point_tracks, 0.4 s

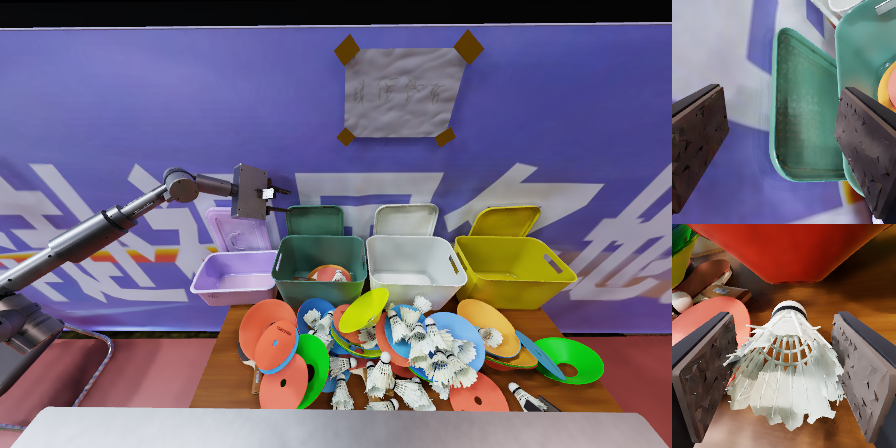R 522 472 593, -35 -21 91, 92 10 38, 45. L -165 -74 743, 68 11 72, 0 99 -15, 52. Base. Camera 793, -1 -79 -61
0: (602.7, 459.1, 0.484)
1: (529.8, 408.4, 0.581)
2: (544.5, 403.3, 0.605)
10: (249.8, 193.8, 0.656)
11: (284.7, 212.3, 0.737)
12: (285.4, 190.6, 0.748)
base: (0.000, 0.000, 0.000)

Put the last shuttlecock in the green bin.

0: (648.7, 475.1, 0.425)
1: (557.4, 424.9, 0.524)
2: (571.1, 416.1, 0.547)
10: (249.8, 193.8, 0.656)
11: (284.7, 212.2, 0.737)
12: (285.4, 190.7, 0.748)
